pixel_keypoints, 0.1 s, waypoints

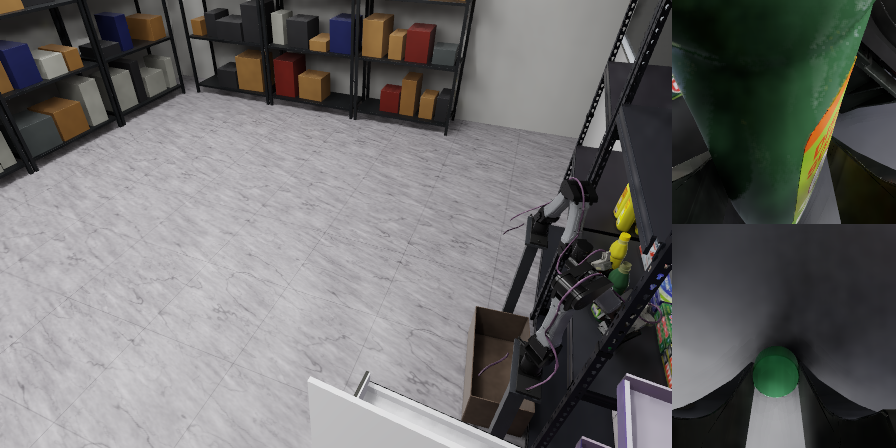R 975 420 1500, 57 61 55, 12 60 -79, 31. L 1000 285 1565, 38 60 -71, -93 24 -29, 65. Camera 1267, 0 -79 -61

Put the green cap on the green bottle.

R767650498773671489776678506 L746583494767619496776613488
